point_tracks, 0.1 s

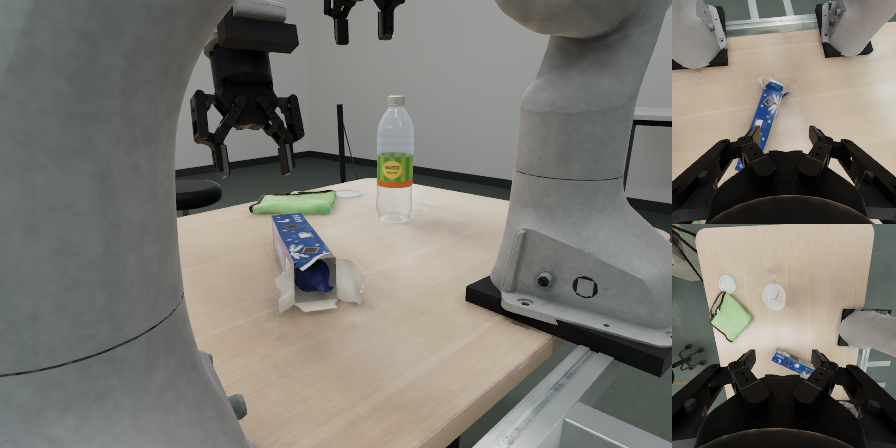R 40 -280 721, 4 95 30, 66 20 -73, 85. L -101 -70 604, 16 98 -7, -85 10 -52, 76. Camera 256, -1 -96 -29
0: (360.5, -51.5, 0.685)
1: (339.6, 40.9, 0.759)
2: (388.4, 35.0, 0.682)
10: (242.7, 77.1, 0.613)
11: (219.5, 169.8, 0.579)
12: (290.4, 167.1, 0.629)

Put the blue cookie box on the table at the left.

10: (266.1, 96.6, 0.644)
11: (241.7, 185.1, 0.611)
12: (312.5, 180.8, 0.647)
